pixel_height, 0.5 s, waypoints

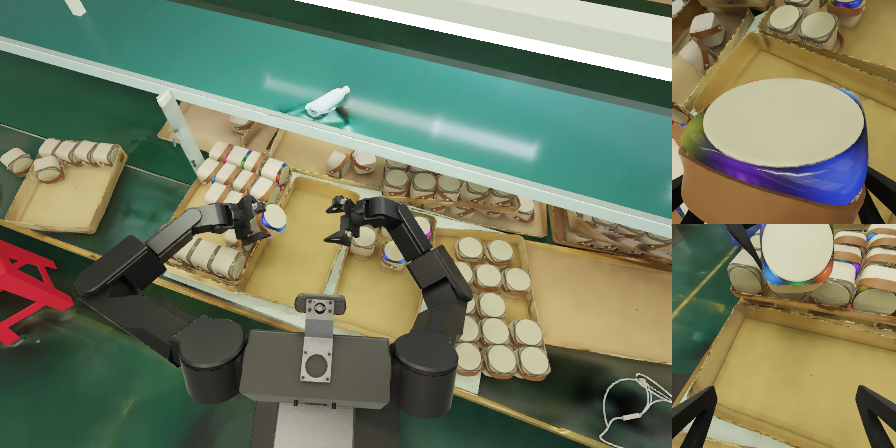R -19 1002 580, -85 53 3, 5 2 100, 99. L -219 1011 599, 63 70 35, 26 24 -94, 91. Camera 1279, 0 86 50, 100 0 0

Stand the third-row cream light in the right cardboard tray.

R318222299502495506501 L274226278500499488460
